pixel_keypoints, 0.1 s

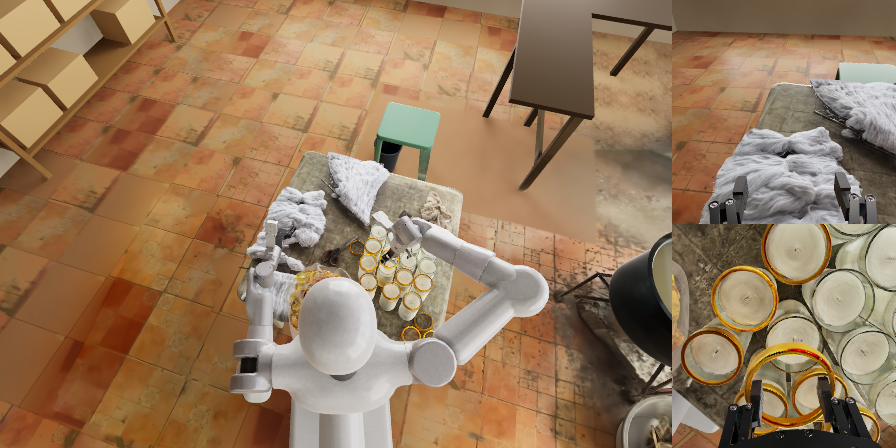R 202 128 1295, -7 40 91, 84 -46 27, 45. L -212 -2 1390, 14 -72 68, 99 11 -9, 71. Camera 1454, -1 -49 -87

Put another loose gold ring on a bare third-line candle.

R563524517548547515564534515
